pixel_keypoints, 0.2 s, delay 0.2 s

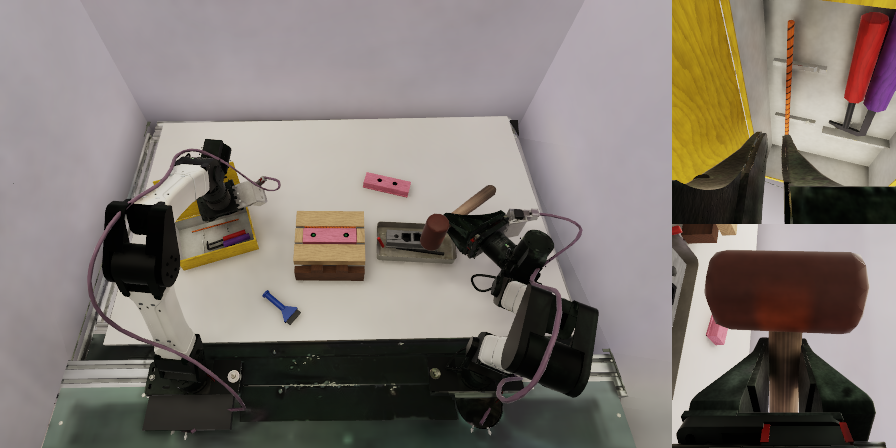R 257 -7 912, -55 -67 50, -4 -58 -81, 25. L -319 -24 1043, -7 29 95, 31 92 -26, 14. Camera 944, 0 -52 -85

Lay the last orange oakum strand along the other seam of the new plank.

R653552500613499489615492511 L372479540384510535380489536
